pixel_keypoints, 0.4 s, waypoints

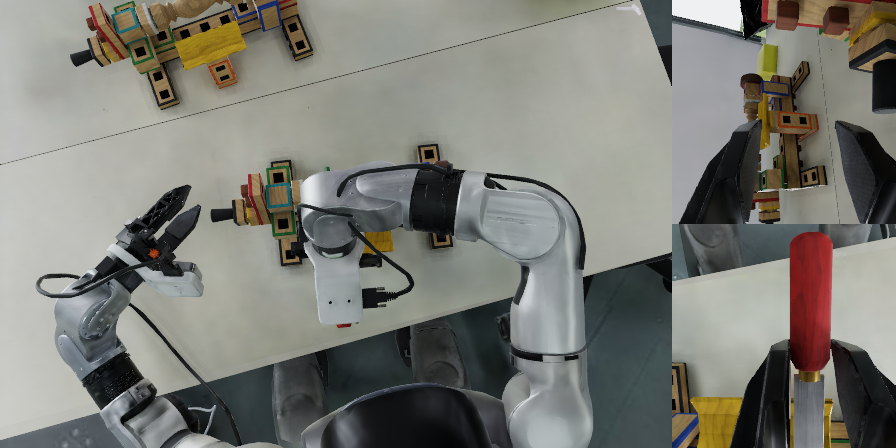R 4 73 709, 5 53 85, -100 10 -1, 20. L -184 -25 712, 57 -72 39, 5 51 86, 41. Camera 834, 0 -17 -99

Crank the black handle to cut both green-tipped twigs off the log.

R499499519510573516495576515 L303612546371522538360490546
